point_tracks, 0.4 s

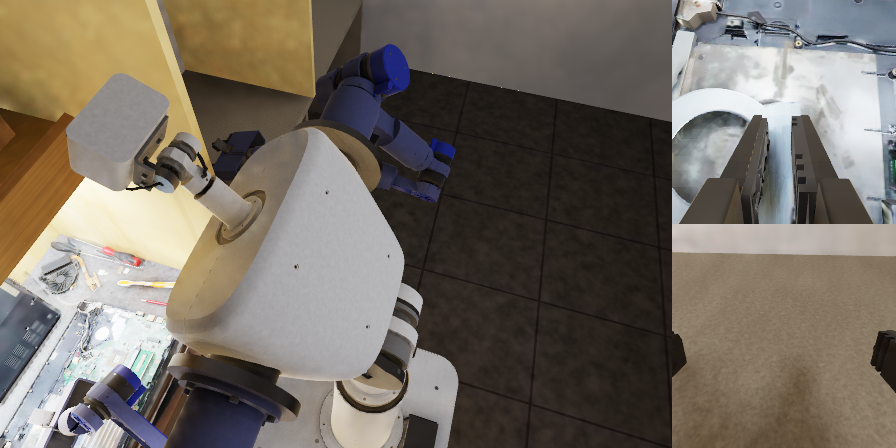R -355 -190 1316, -88 -4 48, 31 -80 50, 82. L -568 407 950, -61 34 72, 18 -82 55, 10. Camera 1058, 0 -55 -83
0: (243.2, 155.5, 1.259)
1: (201.4, 170.1, 1.290)
2: (217.7, 143.5, 1.342)
10: (67.7, 422.4, 0.864)
11: (60.0, 417.1, 0.958)
12: (52.5, 432.5, 0.942)

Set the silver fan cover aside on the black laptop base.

0: (243.2, 155.6, 1.259)
1: (201.4, 170.1, 1.291)
2: (217.7, 143.5, 1.342)
10: (72.8, 421.5, 0.876)
11: (63.9, 418.3, 0.969)
12: (58.4, 429.8, 0.956)
